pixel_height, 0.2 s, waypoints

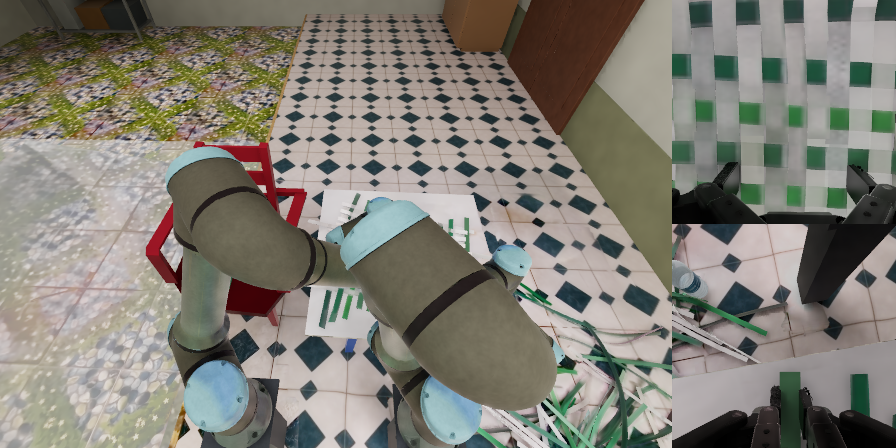R 370 890 338, -3 99 -13, -97 0 25, 16. L 108 904 538, 0 100 0, 25 0 97, 87. Camera 908, -1 77 64, 100 1 0

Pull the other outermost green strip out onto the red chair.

R471331019500500500484 L372273004
